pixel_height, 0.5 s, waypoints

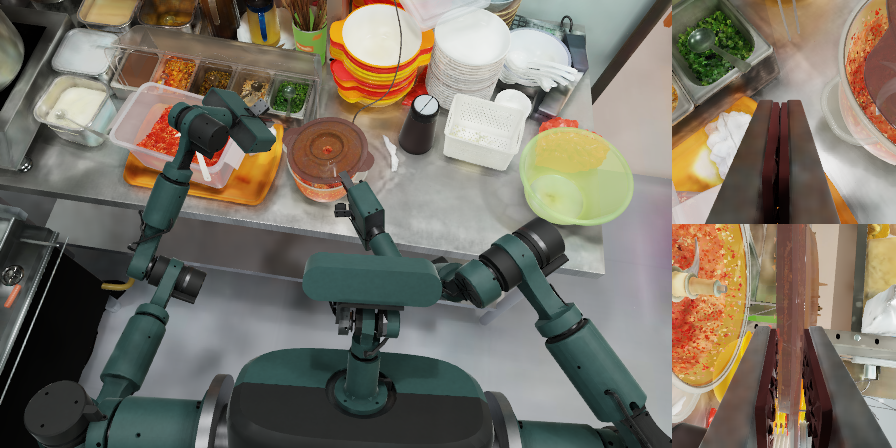R 37 923 527, -41 10 91, -11 -99 6, 8. L -138 927 674, 44 74 50, 65 12 -75, 0. Camera 1100, 2 91 41, 100 -2 0

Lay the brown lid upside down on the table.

R345179176500500500492 L267121178500500499500
